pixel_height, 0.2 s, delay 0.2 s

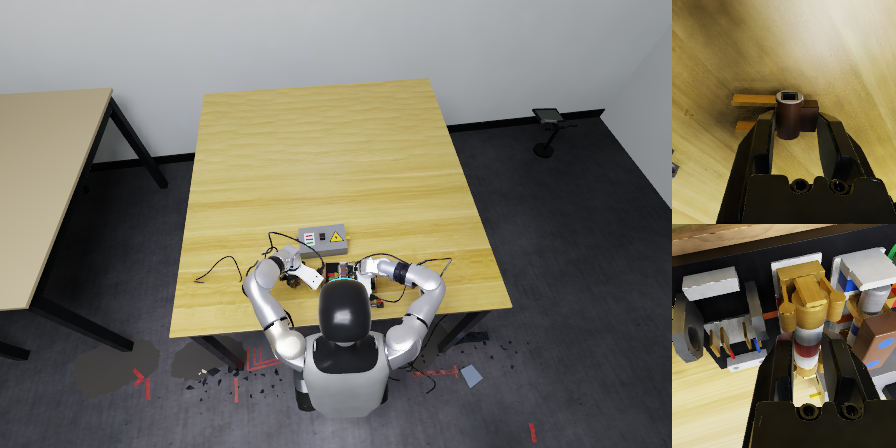R 50 1132 509, -25 92 32, -97 -26 0, 17. L -158 1157 485, -4 99 -9, -53 -10 -84, 28. Camera 1181, -1 85 53, 100 1 0

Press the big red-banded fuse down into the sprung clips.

R355274041499499499484 L295283016501500500491
